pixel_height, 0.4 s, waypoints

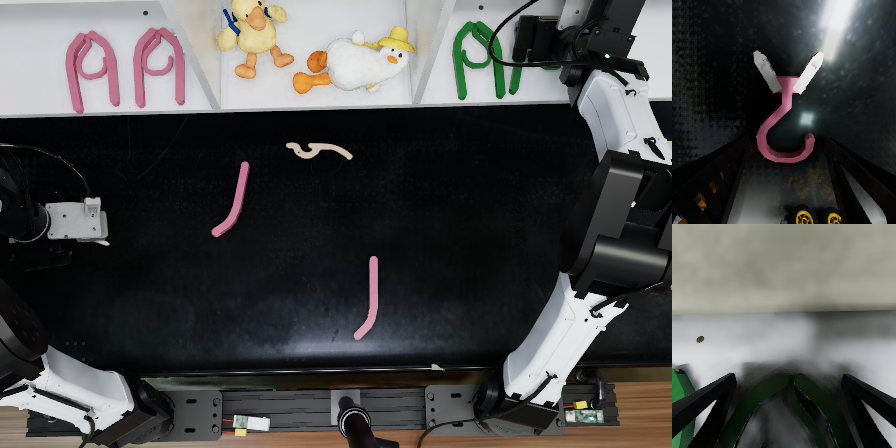R 343 784 515, -2 67 74, 100 1 2, 92. L -422 878 192, 1 100 -2, 17 -2 -99, 67. Camera 891, 1 97 24, 100 -1 0

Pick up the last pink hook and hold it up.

R548028107500500500480 L063240014500500500434
